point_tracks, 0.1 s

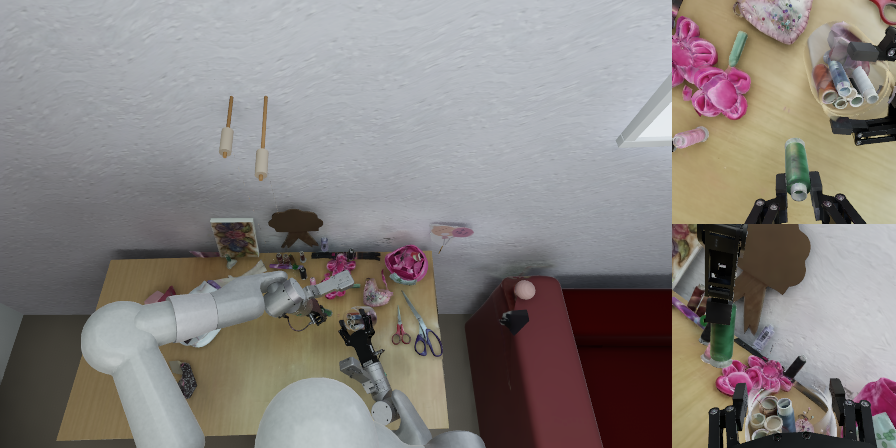R 48 275 1210, -35 -84 42, 77 -51 -37, 66. L -42 249 1194, 31 30 90, 47 77 -42, 18. Camera 1314, -1 -48 -88
0: (368.9, 360.1, 1.160)
1: (341.2, 325.9, 1.227)
2: (364.7, 313.2, 1.194)
10: (305.4, 306.3, 1.086)
11: (324.3, 317.5, 1.186)
12: (318.2, 305.9, 1.202)

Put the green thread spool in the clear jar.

0: (368.9, 360.1, 1.160)
1: (344.1, 324.3, 1.222)
2: (361.7, 314.7, 1.198)
10: (311.3, 316.5, 1.046)
11: (334.2, 320.3, 1.147)
12: (330.8, 313.9, 1.155)
